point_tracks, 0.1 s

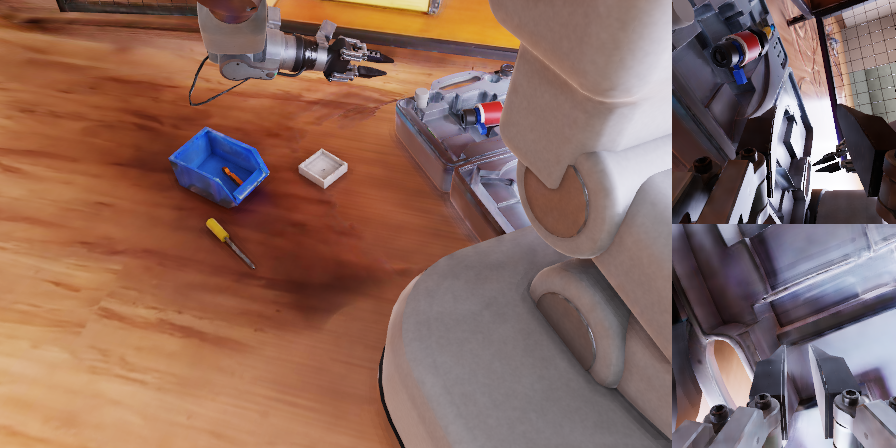R 440 -69 1032, -12 80 59, -2 -60 80, 15. L 96 -309 1087, 94 4 33, 32 -43 -85, 35. Camera 867, 0 -66 -75
0: (598.3, 129.1, 0.961)
1: (575.7, 192.0, 1.018)
2: (568.9, 181.8, 1.046)
10: (326.9, 58.0, 1.047)
11: (390.4, 57.1, 1.064)
12: (379.5, 75.7, 1.110)

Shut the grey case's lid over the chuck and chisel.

0: (608.4, 134.8, 0.956)
1: (588.2, 198.7, 1.010)
2: (579.3, 188.3, 1.039)
10: (326.9, 57.9, 1.047)
11: (390.4, 57.1, 1.064)
12: (379.5, 75.6, 1.110)
